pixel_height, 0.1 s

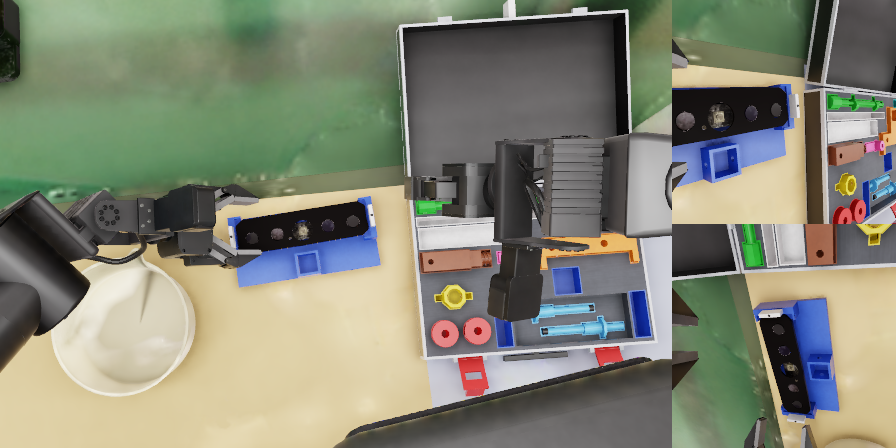R 101 712 154, -51 84 20, -86 -50 -12, 18. L -115 820 124, 74 67 7, 7 3 -100, 64. Camera 904, 0 99 15, 100 0 0

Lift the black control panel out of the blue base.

R422188192500500500501 L250230077496490496501
